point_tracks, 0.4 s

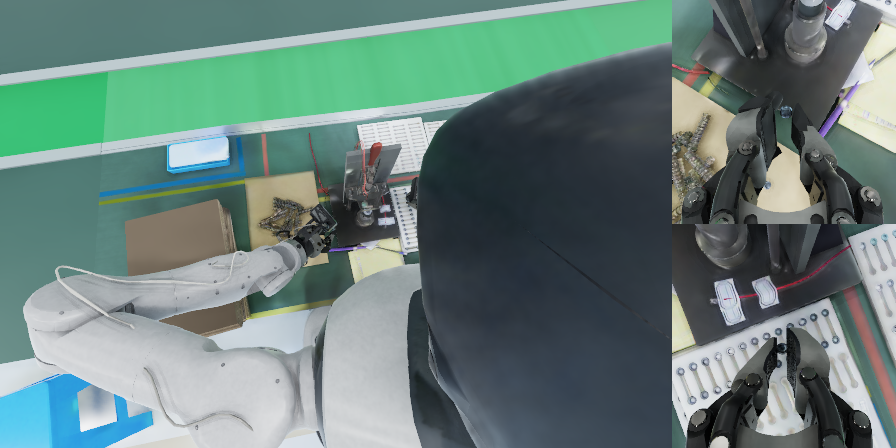R 233 -71 845, -68 2 73, 20 -96 21, 7. L -13 20 792, 59 -37 72, 66 73 -17, 7. Camera 871, 0 -26 -96
0: (446.0, 198.2, 0.757)
1: (408.4, 205.8, 0.842)
2: (409.6, 197.8, 0.848)
10: (304.5, 247.8, 0.705)
11: (334.5, 233.9, 0.790)
12: (328.5, 227.2, 0.794)

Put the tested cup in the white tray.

0: (445.2, 176.8, 0.767)
1: (413.0, 192.4, 0.862)
2: (412.4, 186.2, 0.867)
10: (320.0, 251.4, 0.713)
11: (348.9, 230.5, 0.783)
12: (343.8, 225.8, 0.787)
